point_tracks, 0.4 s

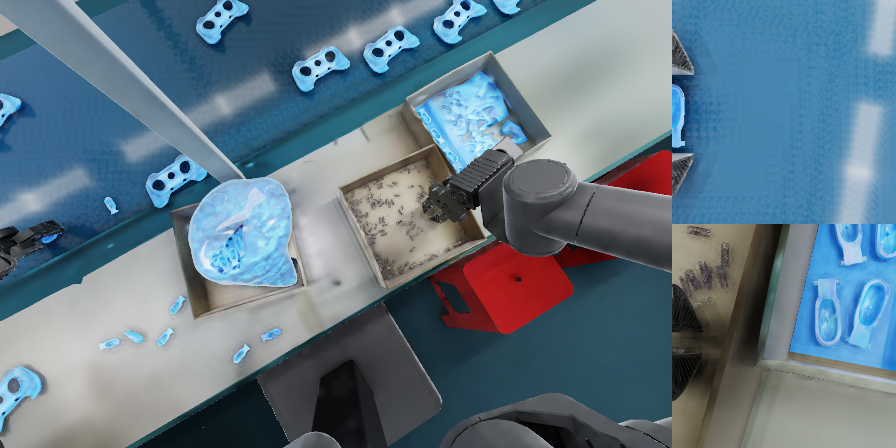R 232 -25 691, 1 16 99, 64 75 -13, 15. L -688 28 695, -27 -17 95, 76 -65 10, 55. Camera 701, -1 -16 -99
0: (453.8, 201.3, 0.572)
1: (429.0, 207.7, 0.693)
2: (439.3, 219.0, 0.689)
10: (6.6, 248.3, 0.581)
11: (60.5, 225.5, 0.699)
12: (33.4, 246.1, 0.691)

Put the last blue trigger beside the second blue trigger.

0: (453.0, 201.8, 0.577)
1: (428.7, 208.2, 0.697)
2: (438.7, 219.1, 0.693)
10: (9.7, 248.6, 0.586)
11: (62.8, 225.9, 0.704)
12: (35.7, 246.4, 0.696)
